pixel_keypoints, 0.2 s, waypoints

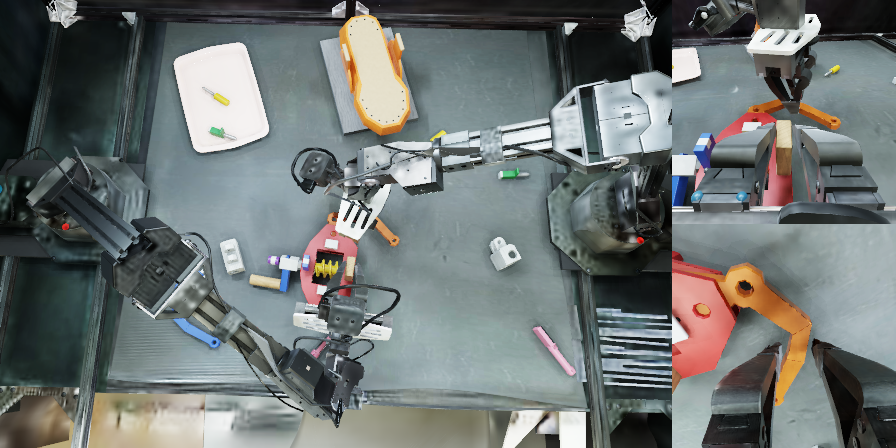R 58 -16 941, 2 27 96, 43 -87 23, 23. L 23 73 865, 15 -84 52, 99 15 -4, 14. Camera 937, 1 -28 -96

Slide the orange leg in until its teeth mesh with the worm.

R534452503525498503535472501 L503669500520568500508565500
